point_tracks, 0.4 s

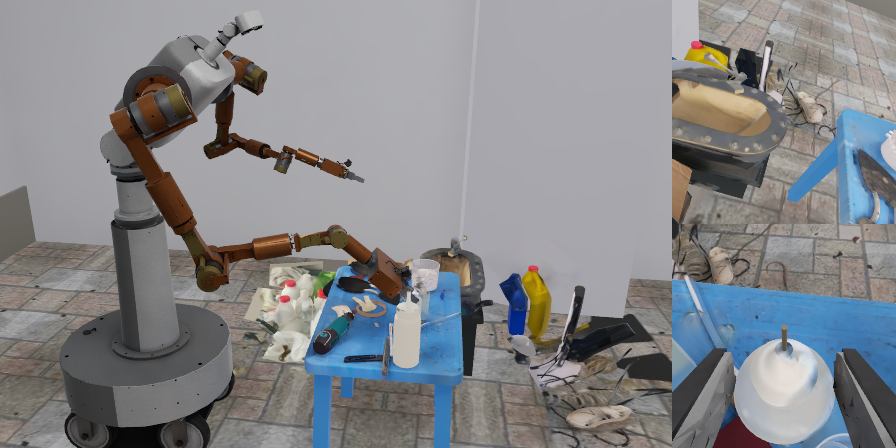R 214 199 1756, 76 62 19, -3 34 -94, 33. L 88 -161 2318, 92 38 3, 1 7 -100, 84. Camera 910, 0 -94 -34
0: (380.8, 269.7, 1.733)
1: (412.6, 291.5, 1.781)
2: (414.2, 300.1, 1.731)
10: (329.9, 167.1, 2.314)
11: (360.8, 179.8, 2.266)
12: (359.6, 179.8, 2.370)

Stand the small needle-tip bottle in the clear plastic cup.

0: (372.0, 267.1, 1.706)
1: (404.5, 290.2, 1.749)
2: (405.6, 297.2, 1.709)
10: (329.8, 167.1, 2.314)
11: (360.7, 179.8, 2.266)
12: (359.5, 179.8, 2.370)
